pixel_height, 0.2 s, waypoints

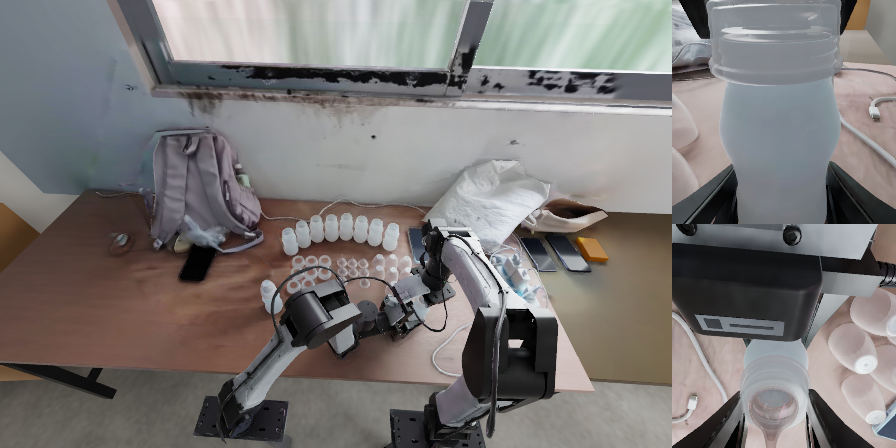R 237 681 351, 0 100 -2, -37 2 93, 37. L 228 764 348, 95 9 28, 29 -1 -96, 50. Camera 799, 0 74 68, 100 0 0

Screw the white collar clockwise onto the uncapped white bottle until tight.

R425299118500500500495 L415313035500500500459
